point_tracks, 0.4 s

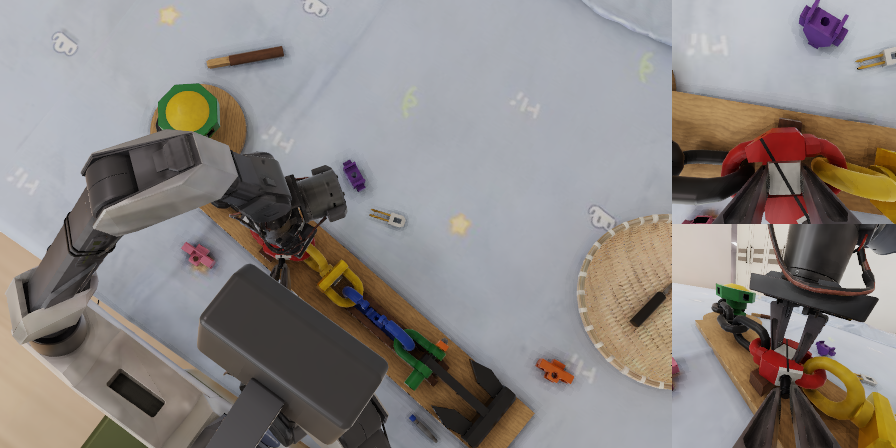R -86 76 1152, 12 -82 55, 97 -4 -26, 10. L -85 17 1157, 0 19 98, 86 50 -10, 27. Camera 1190, 0 -18 -98
0: (268.5, 341.9, 1.086)
1: (272.2, 272.4, 1.156)
2: (290.4, 272.0, 1.148)
10: (275.7, 219.9, 1.039)
11: (294.6, 242.1, 1.154)
12: (269.4, 227.3, 1.159)

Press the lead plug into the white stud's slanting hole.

0: (269.0, 341.3, 1.086)
1: (268.2, 271.9, 1.158)
2: (295.4, 271.4, 1.147)
10: (275.7, 220.2, 1.039)
11: (287.4, 238.0, 1.156)
12: (276.5, 231.7, 1.158)
